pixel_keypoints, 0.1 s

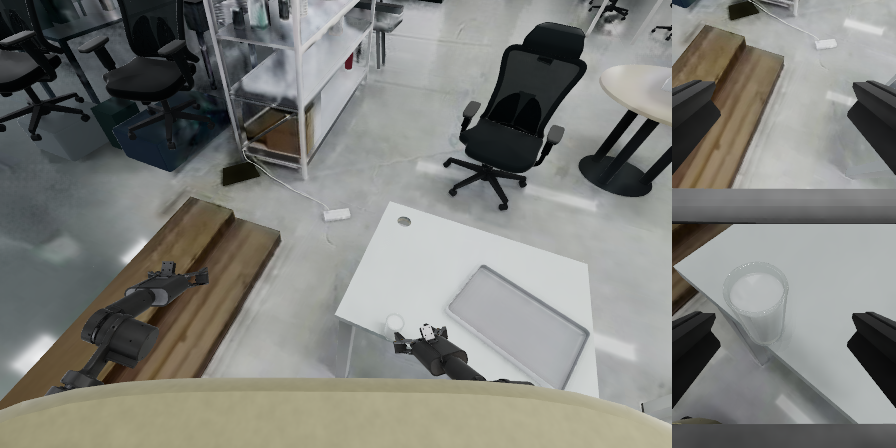R 218 312 932, -21 -4 98, 96 -20 20, 78. L -408 131 892, 1 -14 99, 100 0 -1, 78. Base. Camera 1014, 2 -66 -75

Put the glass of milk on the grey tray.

R588697495552678494582664497 L332591500372570500338570500 B500500500
